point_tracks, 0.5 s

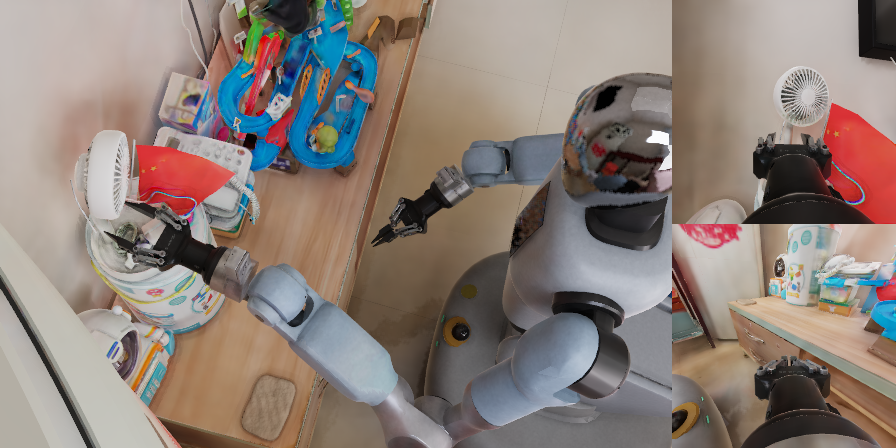R 88 42 1862, -78 58 24, -49 -80 33, 7. L -363 -8 1392, -90 -42 7, 41 -83 38, 59. Camera 1959, 0 -42 -91
0: (418.8, 211.4, 1.833)
1: (378.6, 247.7, 1.858)
2: (372.5, 237.9, 1.867)
10: (182.4, 249.4, 1.384)
11: (130.3, 199.5, 1.407)
12: (105.8, 238.8, 1.377)

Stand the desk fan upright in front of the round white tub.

0: (428.8, 192.4, 1.732)
1: (384.2, 230.4, 1.755)
2: (372.5, 209.1, 1.755)
10: (152.0, 234.4, 1.384)
11: (94.1, 194.8, 1.400)
12: (81.6, 214.2, 1.385)
